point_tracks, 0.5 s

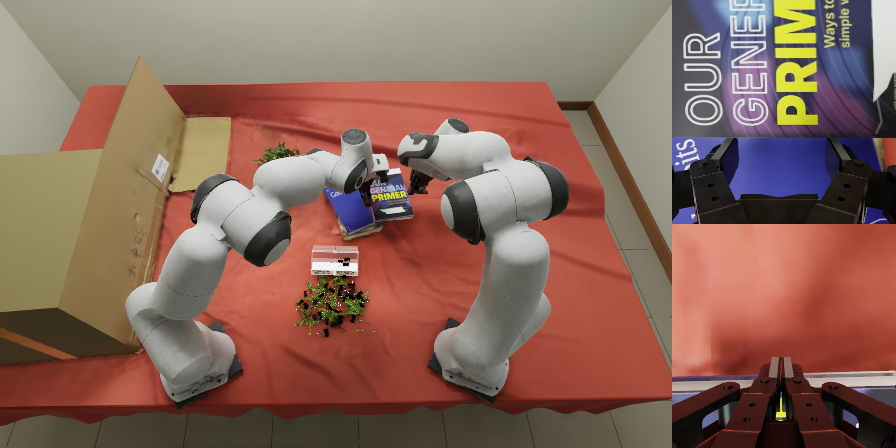R 273 -121 1294, -23 49 84, 13 87 -47, 1. L 106 -99 1281, 17 44 88, 16 87 -46, 60. Camera 1181, 1 -48 -88
0: (426.4, 169.9, 1.193)
1: (411.0, 187.9, 1.299)
2: (412.3, 192.8, 1.289)
10: (362.2, 177.7, 1.175)
11: (367.9, 205.8, 1.262)
12: (363.6, 187.1, 1.299)

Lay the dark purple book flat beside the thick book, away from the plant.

0: (439.0, 168.0, 1.186)
1: (421.6, 187.3, 1.289)
2: (423.4, 191.9, 1.279)
10: (390.1, 178.3, 1.178)
11: (397.1, 205.5, 1.264)
12: (390.7, 187.1, 1.301)
